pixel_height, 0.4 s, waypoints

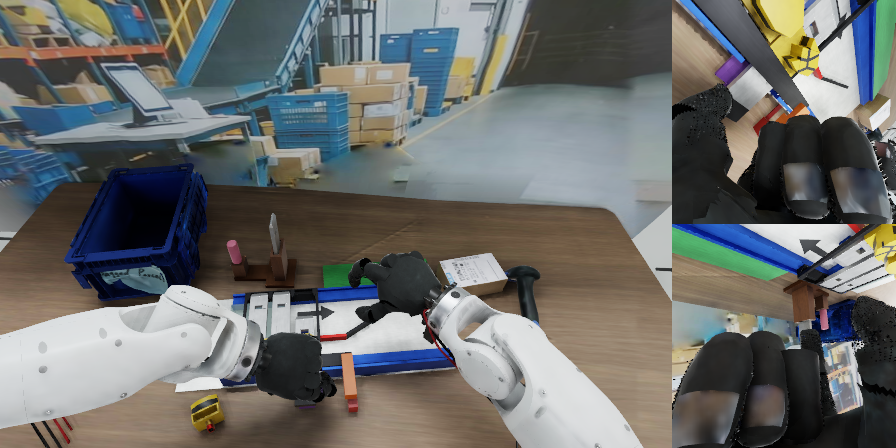R 38 539 354, -74 67 3, 18 24 -95, 35, tips -19 -118 192, -14 -170 192, -19 -128 102, 4 -122 105, 16 -120 95. L -58 612 251, -2 98 17, 99 0 11, 47, tips -28 105 196, -27 168 200, -21 118 118, -1 113 120, 10 115 110. Camera 684, 0 71 70, 100 1 0

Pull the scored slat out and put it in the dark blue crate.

R360297145500500500502t500500500i500501500 L305387031500500500503i500500500r500500500
